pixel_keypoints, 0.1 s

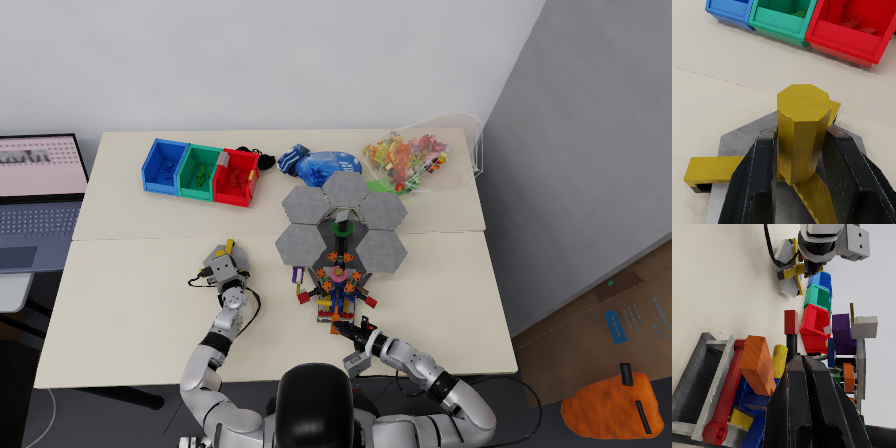R 2 234 991, -85 -30 44, -13 -69 -71, 0. L -297 90 1121, -40 -63 67, 91 -37 20, 22. Camera 1102, 1 -47 -88

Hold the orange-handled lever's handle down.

R547683500502654500501647500 L398603504392552503385556506
